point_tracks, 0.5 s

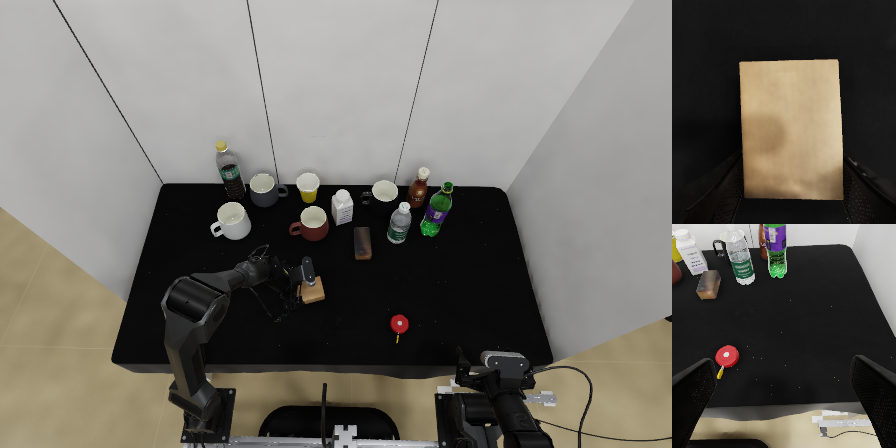R 316 278 808, 1 -42 91, 100 4 0, 101. L -109 199 1097, 30 43 85, 23 84 -50, 64. Camera 1064, 2 -52 -85
0: (506.4, 402.1, 0.699)
1: (456.0, 353.4, 0.807)
2: (512.4, 355.4, 0.808)
10: (280.8, 280.2, 0.994)
11: (301.0, 306.3, 1.076)
12: (295.8, 279.5, 1.118)

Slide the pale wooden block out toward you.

10: (281.2, 281.0, 0.994)
11: (301.1, 306.1, 1.076)
12: (296.7, 282.6, 1.114)
